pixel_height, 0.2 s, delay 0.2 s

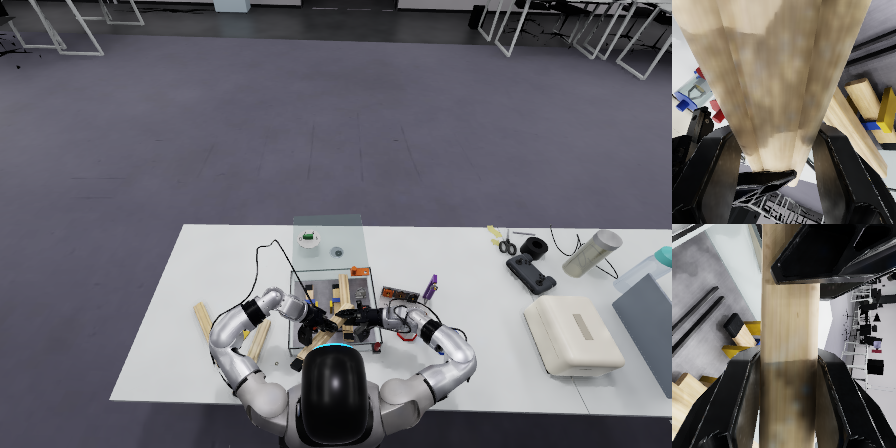R 27 867 368, -90 40 16, -34 -89 32, 22. L 0 862 339, 59 81 4, -68 47 56, 34. Camera 1027, 1 76 65, 100 -2 0

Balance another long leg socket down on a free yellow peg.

R340318160500500500521 L331326166501500501466
